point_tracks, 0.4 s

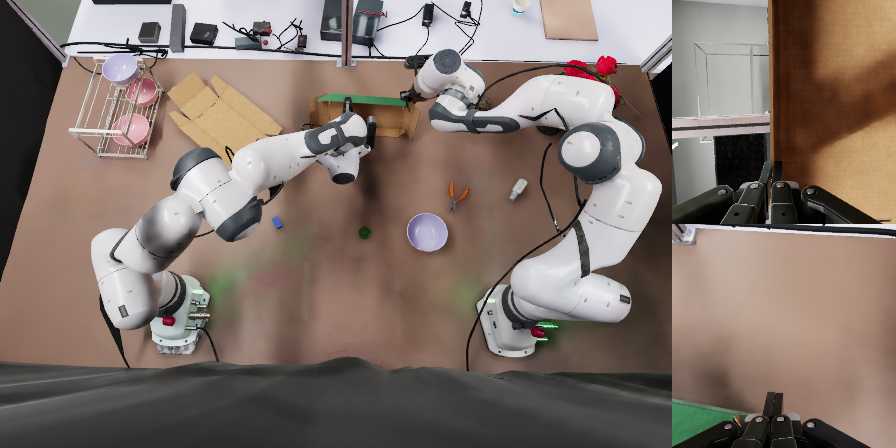R 275 -438 1292, -4 -5 100, 100 -9 3, 1. L 42 -428 1271, 6 -84 54, -1 54 84, 4. Camera 1219, -1 -32 -95
0: (422.7, 89.9, 1.172)
1: (410.5, 100.9, 1.292)
2: (416.4, 100.5, 1.292)
10: (346.7, 125.2, 1.206)
11: (348.0, 104.1, 1.281)
12: (348.3, 98.5, 1.261)

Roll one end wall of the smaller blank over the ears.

0: (423.4, 102.1, 1.152)
1: (410.9, 109.6, 1.271)
2: (417.0, 109.0, 1.272)
10: (345.9, 126.6, 1.204)
11: (347.5, 106.2, 1.281)
12: (347.8, 101.3, 1.265)
